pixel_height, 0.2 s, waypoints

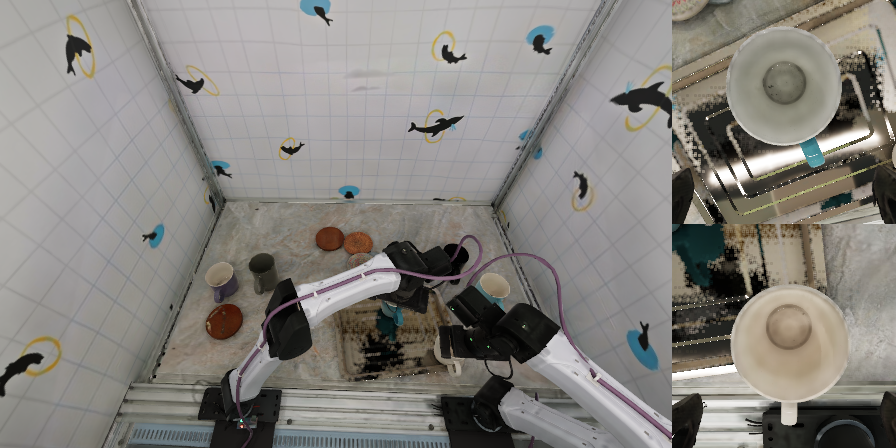R 294 716 234, 1 97 23, 100 0 -5, 95. L 149 705 352, 7 97 24, 96 1 -29, 95. Camera 864, -1 75 66, 100 1 0

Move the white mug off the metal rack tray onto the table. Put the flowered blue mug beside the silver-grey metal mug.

R452342106501502499501 L395298108500500499501
